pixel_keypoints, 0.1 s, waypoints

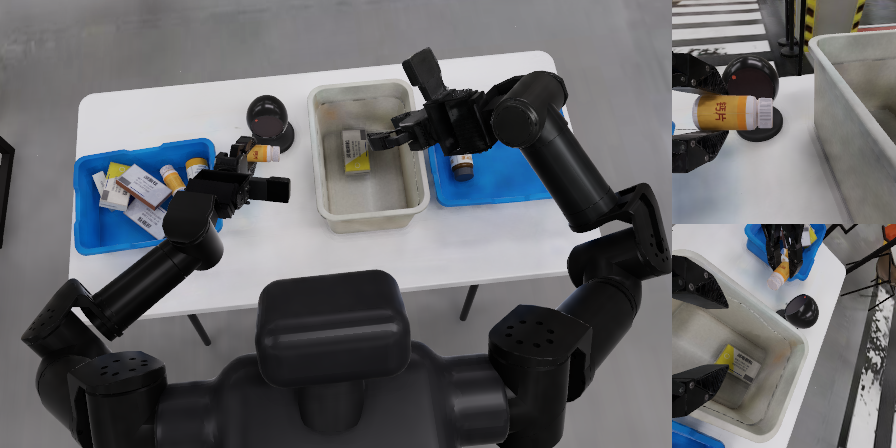R 91 -177 1152, -49 -7 87, 76 -52 39, 61. L -183 -153 1288, 15 -43 89, -6 90 44, 35. Camera 1296, -2 -35 -94

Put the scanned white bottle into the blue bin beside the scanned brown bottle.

R552350469494387458521347469 L393396413421381414423366425
